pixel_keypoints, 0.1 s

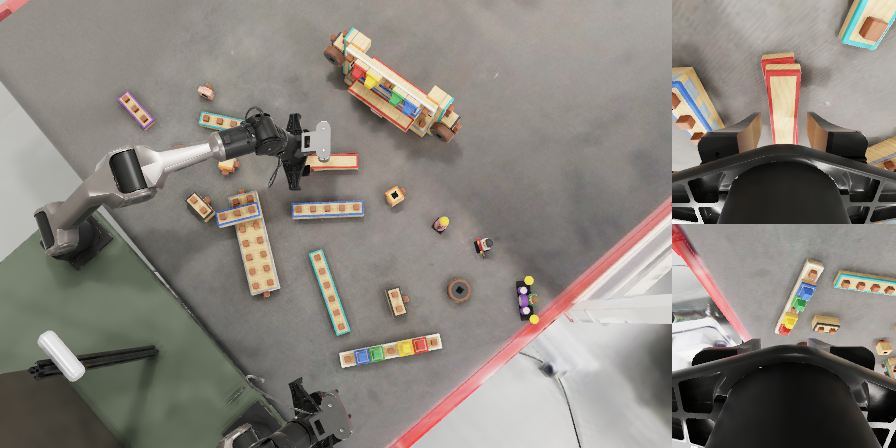R 2 342 1249, 49 -16 86, -48 -87 11, 44. L -61 -144 1482, 36 12 92, 0 -99 13, 49. Camera 1498, 0 -14 -99

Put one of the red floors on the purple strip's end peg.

R468814500511797500492747500 L451388511473382511473431510
